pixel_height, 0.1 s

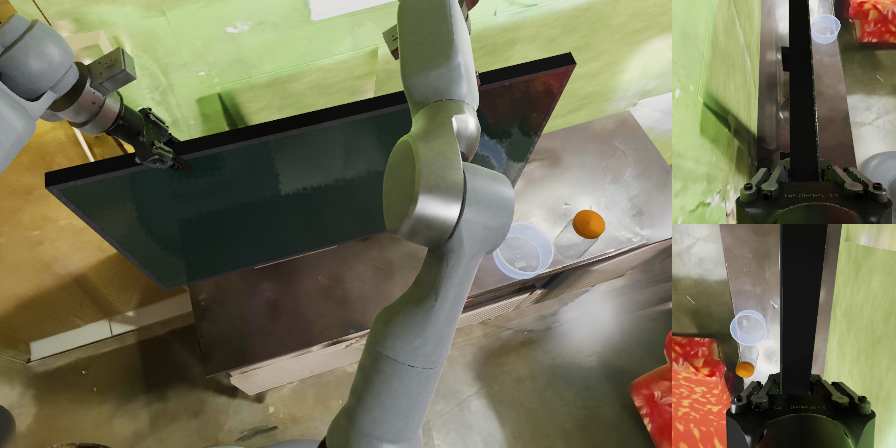R 244 741 643, 40 91 13, -29 0 96, 29. L -253 743 496, 41 90 13, 29 0 -96, 29. Camera 1286, 0 89 45, 100 0 0

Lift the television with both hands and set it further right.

R470092544500499501471 L194159545501500500471
